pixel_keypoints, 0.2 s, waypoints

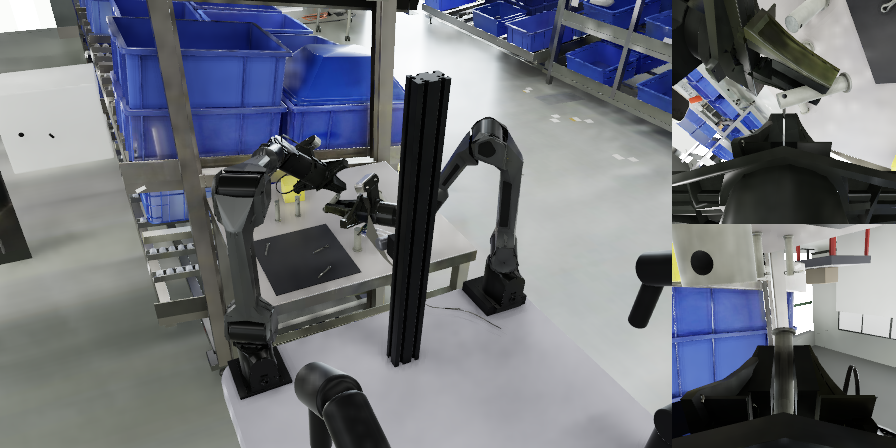R -7 -45 1398, -88 -15 45, -46 44 -77, 13. L 8 -93 1401, 65 29 70, -76 35 56, 2. Camera 870, 0 -83 -56

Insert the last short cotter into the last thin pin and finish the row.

R541484500499471496495477503 L466426488498453488502449491
